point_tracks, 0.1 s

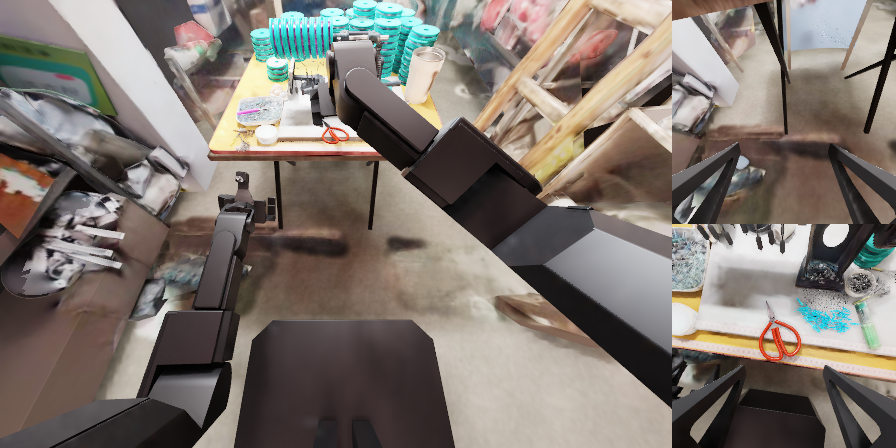R 12 -244 505, -7 3 100, 99 -12 8, 88. L -249 -71 645, -10 -43 90, 99 5 13, 99. Base. Camera 401, 0 -50 -86
0: (347.2, 86.7, 0.385)
1: (318.1, 122.8, 0.501)
2: (363.2, 118.9, 0.509)
10: (241.8, 216.2, 0.537)
11: (274.0, 201.8, 0.653)
12: (233.0, 199.3, 0.637)
base: (0.000, 0.000, 0.000)

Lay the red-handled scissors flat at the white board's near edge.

0: (347.1, 84.1, 0.379)
1: (317.0, 121.2, 0.494)
2: (363.3, 117.1, 0.503)
10: (241.9, 216.3, 0.537)
11: (274.0, 201.9, 0.653)
12: (233.0, 199.4, 0.637)
